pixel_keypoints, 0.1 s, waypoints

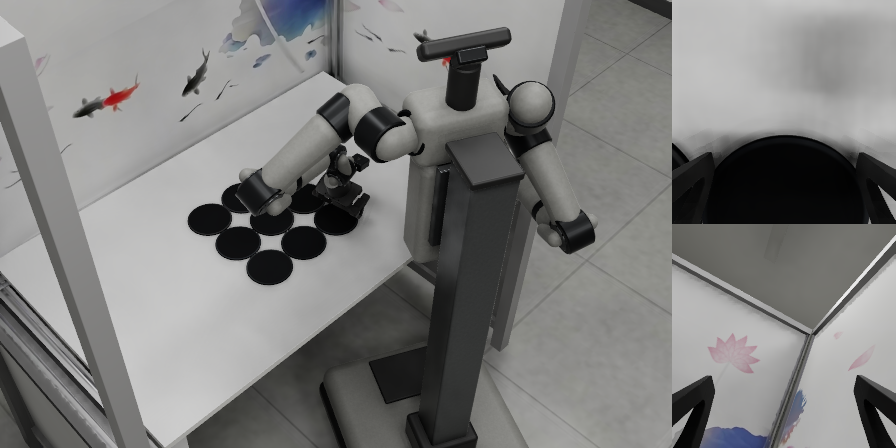R 327 -309 1978, -44 -77 -47, 87 -50 1, 90. L 22 -43 2202, 17 50 85, 80 43 -42, 90. Base. Camera 1573, 0 -69 -72

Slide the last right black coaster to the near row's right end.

R660363500623315500661283500 L501437500525487501493463499 B500500500
